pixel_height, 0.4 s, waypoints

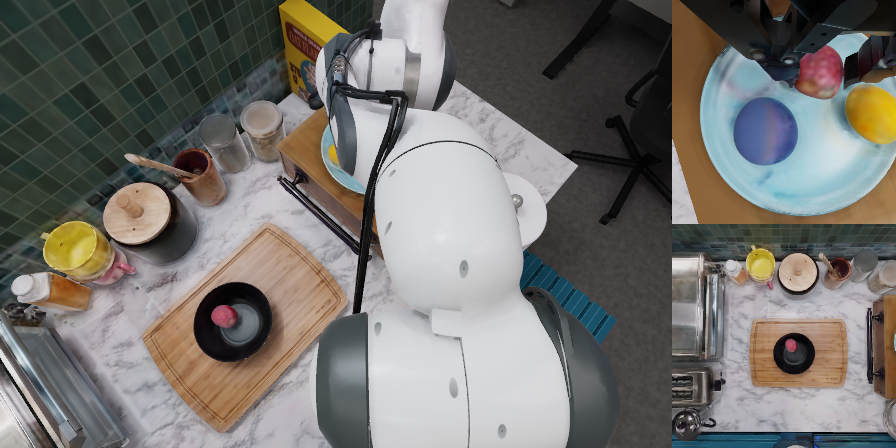R 99 731 463, -2 100 2, -90 -1 -44, 46. Camera 943, 0 93 35, 100 0 0

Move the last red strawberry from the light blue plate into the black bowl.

R332197231498528498460
